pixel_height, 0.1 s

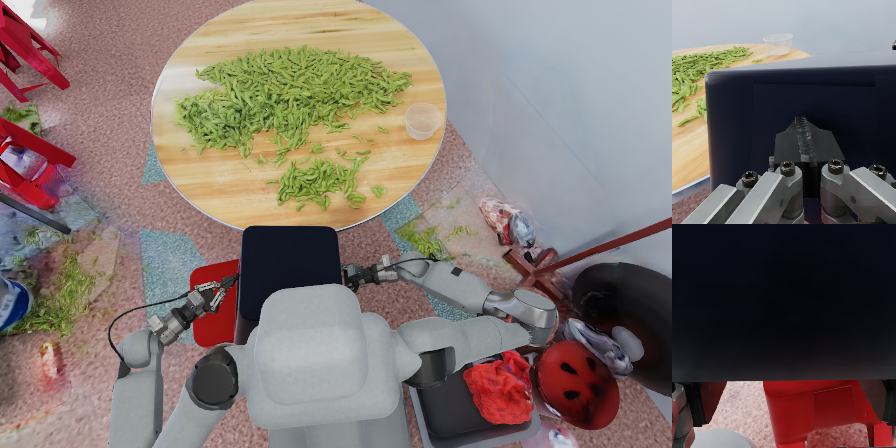R -63 1185 246, -97 23 -11, -8 15 99, 71. L -294 1023 236, 72 17 67, 68 3 -73, 0. Camera 1935, -1 93 36, 100 1 0

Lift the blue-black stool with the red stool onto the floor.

R330285744501500504499 L257276911506516502500
